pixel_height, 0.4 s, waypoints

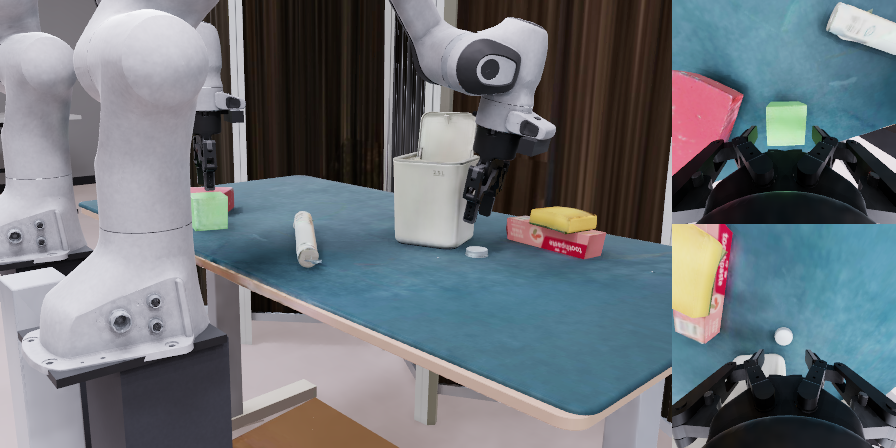R 256 244 1156, -17 98 11, -55 0 -83, 65. L -277 231 1385, 1 100 -1, 35 -1 -94, 85. Camera 324, 0 22 97, 100 0 0

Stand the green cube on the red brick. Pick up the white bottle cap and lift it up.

R478223060501501500499 L207187086501499501501
